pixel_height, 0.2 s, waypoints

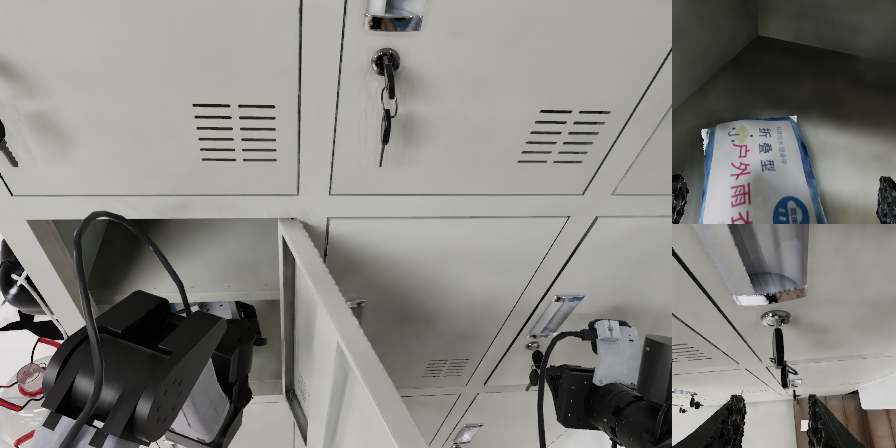R 348 589 289, -6 70 71, 100 9 -1, 32. L -169 703 439, -36 31 88, 92 -4 39, 93. Camera 767, 5 73 69, 100 -7 0

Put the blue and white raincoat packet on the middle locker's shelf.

R564377178499500499499 L204328029490489502501
